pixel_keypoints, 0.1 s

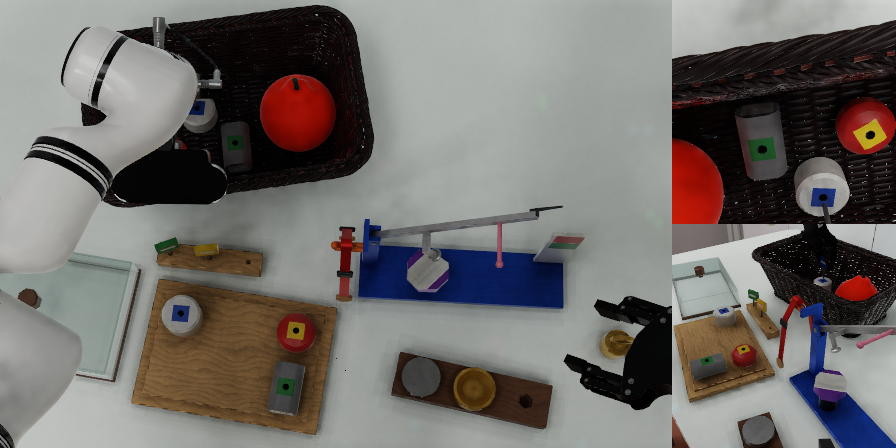R 231 101 861, -65 -19 73, 52 -81 25, 51. L -153 -144 1028, 1 -12 99, -100 -2 0, 23. Camera 1025, 0 -29 -96

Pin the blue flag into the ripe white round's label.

R874734500740726500778618501 L339299505349303504368303505
